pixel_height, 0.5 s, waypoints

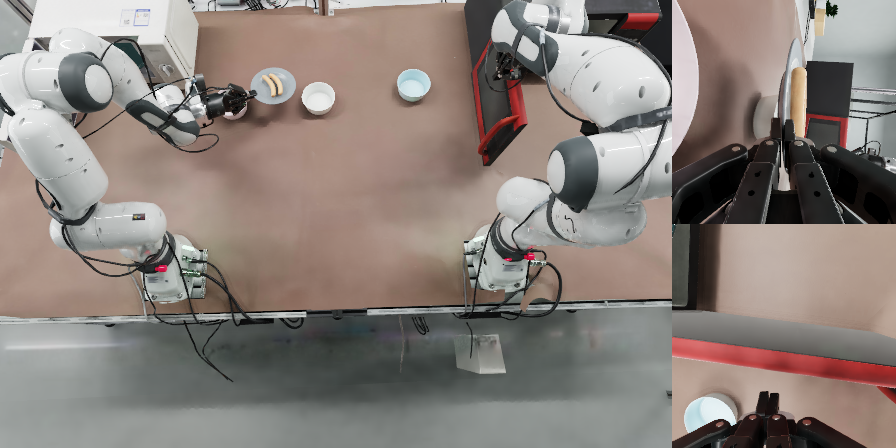R 462 928 728, -4 100 6, 17 6 -98, 2. L -295 1097 794, 84 24 48, 19 -97 14, 4. Camera 1202, -1 96 29, 100 1 0

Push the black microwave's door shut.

R524079271508497499501 L226103115503479501496
